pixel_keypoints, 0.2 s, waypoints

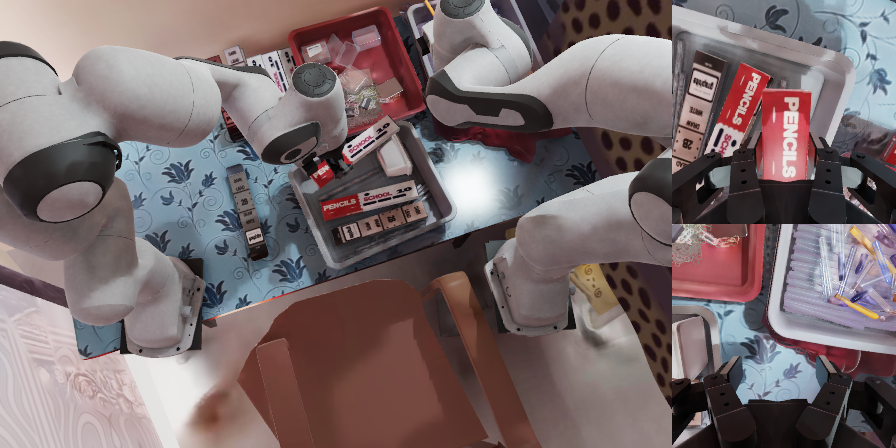R 249 -264 1144, 17 24 96, 90 -43 -5, 66. L -11 -127 1160, 7 31 95, -63 -73 28, 39. Camera 1201, -1 -31 -95

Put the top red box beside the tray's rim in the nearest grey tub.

R619271500597329500636300500 L497400493499429489502440498
